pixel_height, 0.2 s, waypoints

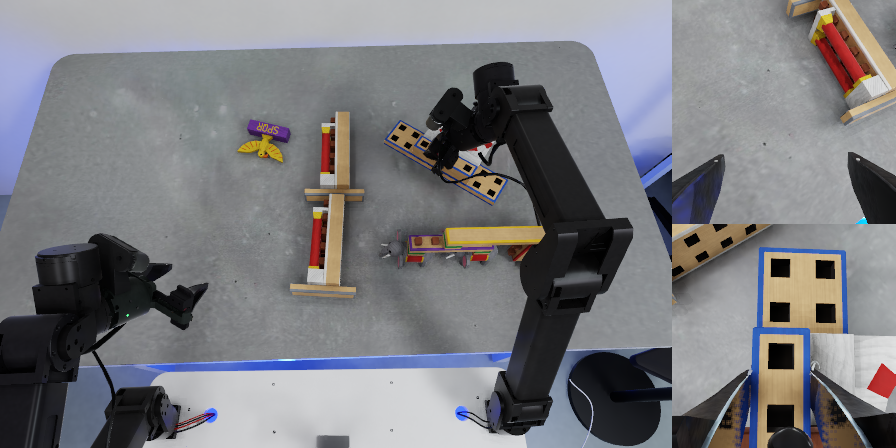R 188 712 482, -44 86 28, 55 1 83, 31. L -243 648 195, 43 74 52, 87 -18 -47, 74. Camera 847, 0 91 41, 100 0 0

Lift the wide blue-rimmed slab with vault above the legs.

R431138169501505504469 L189282200507510496501
